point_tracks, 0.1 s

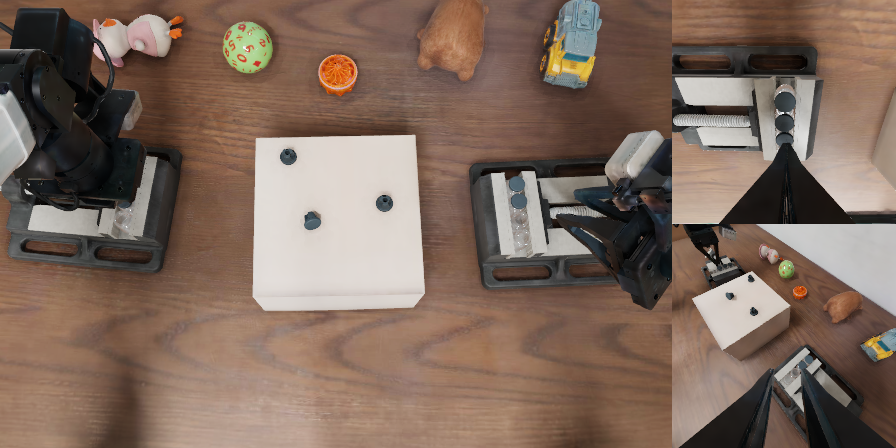R 221 -12 530, -59 -32 74, 65 -73 20, 27. L -248 -35 661, 0 27 96, 100 8 -3, 0. Camera 712, -1 -27 -96
0: (721.2, 258.7, 0.441)
1: (564.0, 229.4, 0.525)
2: (593.0, 191.9, 0.535)
10: (71.6, 153.1, 0.545)
11: (127.0, 194.3, 0.661)
12: (109.6, 192.9, 0.661)

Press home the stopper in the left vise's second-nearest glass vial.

0: (721.2, 259.0, 0.441)
1: (563.8, 229.7, 0.525)
2: (593.1, 192.0, 0.535)
10: (75.2, 159.6, 0.551)
11: (129.4, 199.7, 0.666)
12: (112.3, 198.1, 0.667)
